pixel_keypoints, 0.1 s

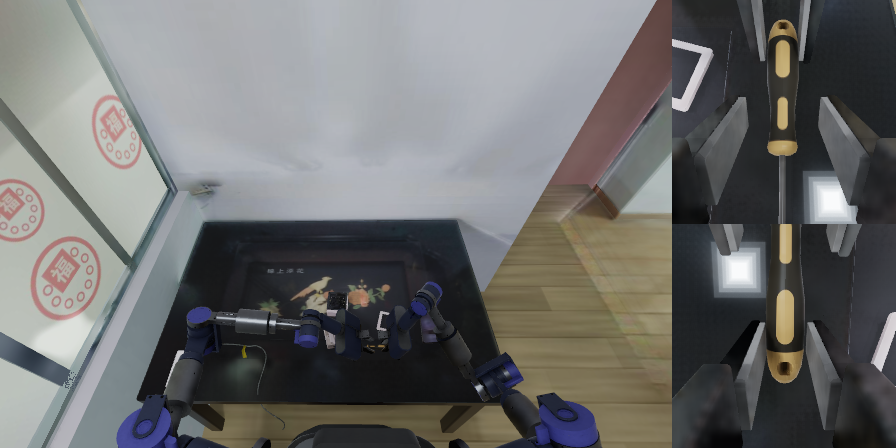R 184 454 1218, -24 66 72, 0 -74 68, 21. L 128 451 1213, 67 51 54, -1 73 -68, 38. Camera 1316, -3 -67 -74

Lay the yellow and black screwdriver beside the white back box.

R561661500549685506548677494 L513665502535690505534671498
